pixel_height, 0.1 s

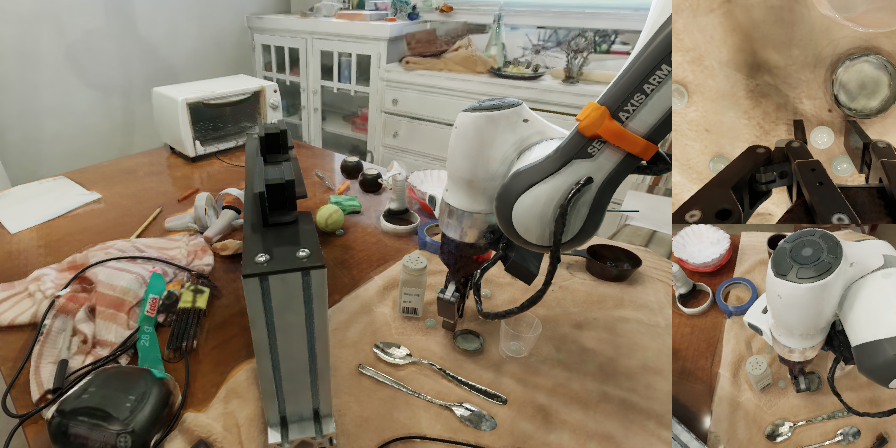R 186 470 497, 0 100 0, -54 0 -84, 34. Camera 491, -1 51 86, 100 1 0

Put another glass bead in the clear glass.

R450318016500500499501
